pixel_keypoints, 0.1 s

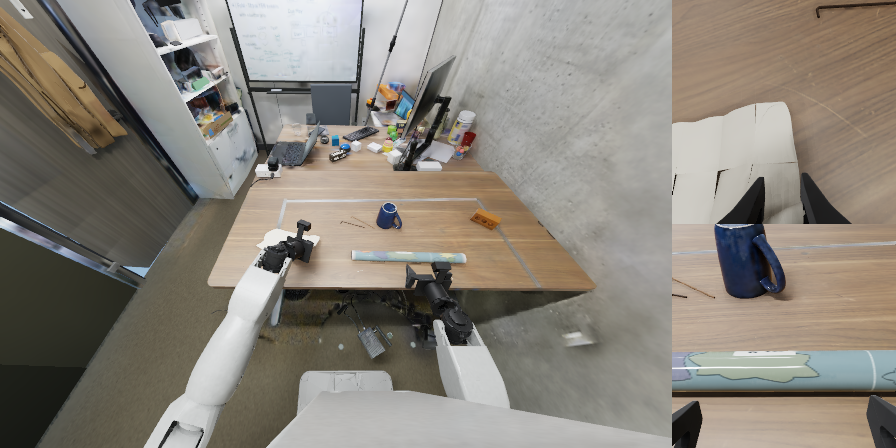R 297 154 657, -1 -51 86, 100 2 3, 89. L -104 80 738, 34 -9 94, 90 32 -29, 20. Camera 699, 0 -63 -78

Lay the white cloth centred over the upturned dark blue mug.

R600608500 L453523465473515473469512465
